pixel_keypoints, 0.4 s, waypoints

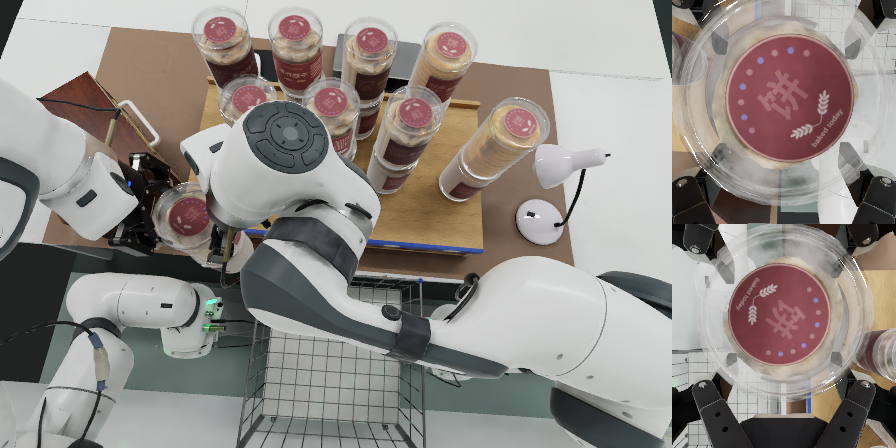R -200 -1 561, -47 21 85, 9 -95 29, 85. L -278 -9 551, 13 29 95, -4 96 -29, 83. Camera 970, 4 -27 -96

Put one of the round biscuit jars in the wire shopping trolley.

R435520475403581471412498470 L333500470374576475385492473
